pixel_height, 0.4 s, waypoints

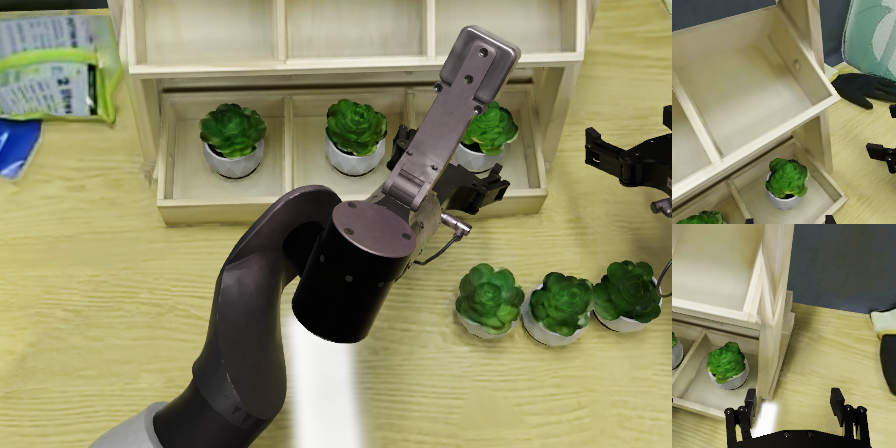R 272 676 353, -24 58 77, 96 0 29, 71. L 110 694 336, 40 64 66, 85 1 -52, 70. Camera 832, 0 93 36, 100 0 0

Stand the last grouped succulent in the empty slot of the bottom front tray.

R636131156500500500500 L450164143500500500501
